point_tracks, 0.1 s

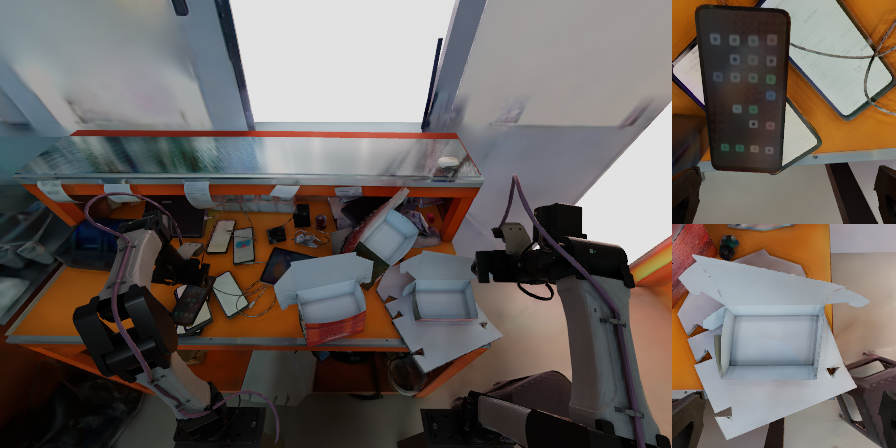R 376 106 627, 0 22 98, 100 1 0, 90. L -422 170 766, 0 63 78, 100 6 -6, 89. Camera 846, 0 -67 -74
0: (531.3, 265.5, 0.510)
1: (471.7, 268.5, 0.627)
2: (518.1, 269.0, 0.627)
10: (169.3, 261.3, 0.673)
11: (208.1, 284.3, 0.763)
12: (171.6, 281.4, 0.769)

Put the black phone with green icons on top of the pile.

10: (168.8, 259.6, 0.667)
11: (209.1, 280.8, 0.761)
12: (172.3, 278.3, 0.767)
